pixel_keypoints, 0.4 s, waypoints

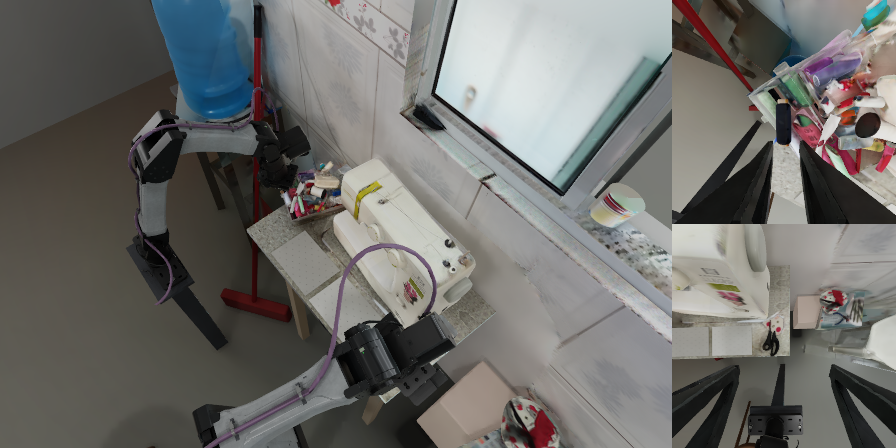R 135 238 787, 36 21 91, 60 69 -40, 90. L -154 -109 1256, 5 35 94, 96 23 -14, 26. Camera 1096, 0 -52 -85

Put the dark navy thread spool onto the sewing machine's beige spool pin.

R559703500 L440420516453450515442446514
